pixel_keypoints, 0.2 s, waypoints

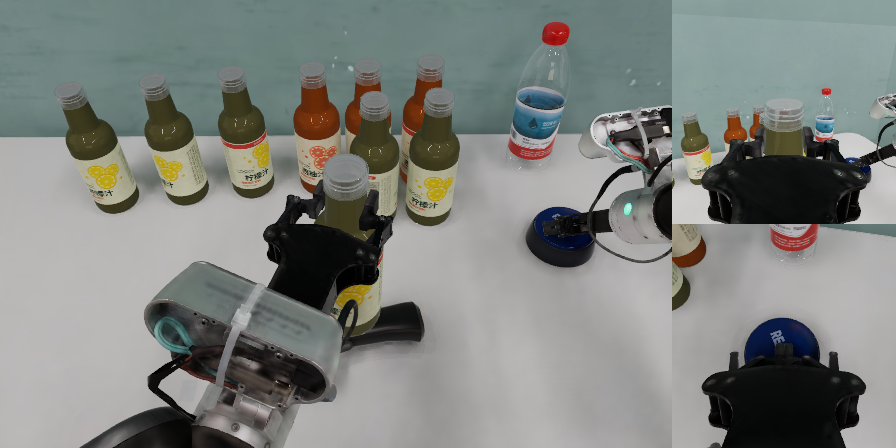R 304 0 720, -6 6 100, 99 -14 7, 0. L 6 -15 458, 33 -70 64, 94 21 -25, 36. Camera 588, -4 -68 -73

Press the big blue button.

R787504506726513505741510505 L452651500519477510495469490
